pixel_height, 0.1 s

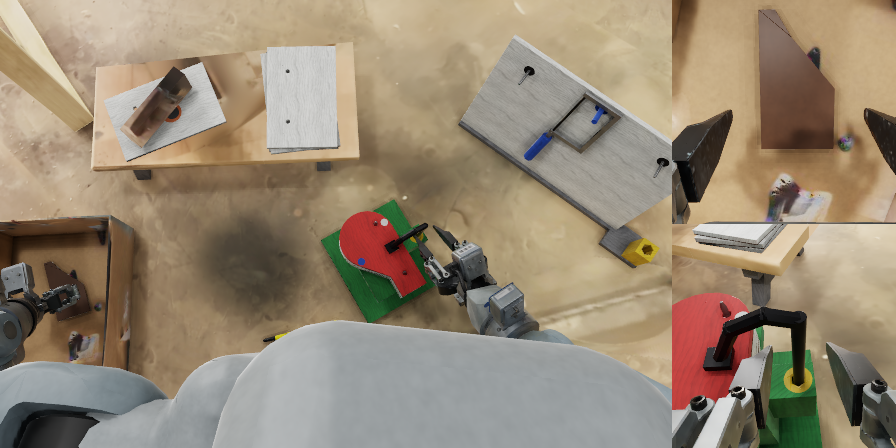R 158 1015 184, -44 53 73, 87 5 49, 37. L -524 1121 89, -11 95 29, 94 1 33, 83. Camera 1190, 0 98 20, 100 0 0

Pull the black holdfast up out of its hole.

R425232168500500500499 L055296068500500500501
